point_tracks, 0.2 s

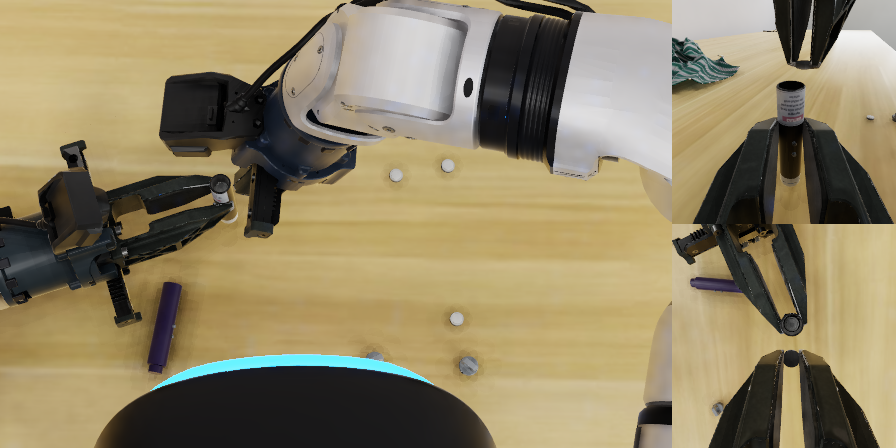R -50 -27 778, -37 26 89, 7 -95 31, 8. L -77 -15 814, 95 -30 10, 32 90 -29, 12. Camera 842, 1 -30 -95
0: (323.8, 108.7, 0.671)
1: (248.4, 199.6, 0.774)
2: (252.8, 155.7, 0.783)
10: (23.5, 258.5, 0.802)
11: (219.6, 222.0, 0.809)
12: (204.7, 176.1, 0.818)

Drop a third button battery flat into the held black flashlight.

0: (322.6, 105.7, 0.669)
1: (245.1, 192.7, 0.772)
2: (248.6, 157.4, 0.779)
10: (23.4, 258.1, 0.802)
11: (216.8, 213.4, 0.811)
12: (207.4, 184.3, 0.817)
